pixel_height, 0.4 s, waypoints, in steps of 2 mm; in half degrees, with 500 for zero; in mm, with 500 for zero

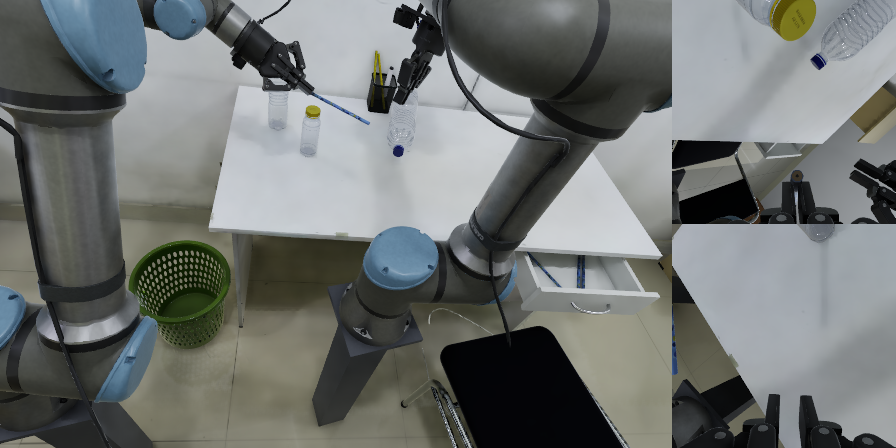R 227 497 825, -27 92 -29, 56 39 73, 16. L 10 500 816, 84 53 -12, 46 -57 68, 6. Camera 1478, 11 76 64, 99 -15 0

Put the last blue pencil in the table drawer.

R363094505486489505501 L307089489500499500494
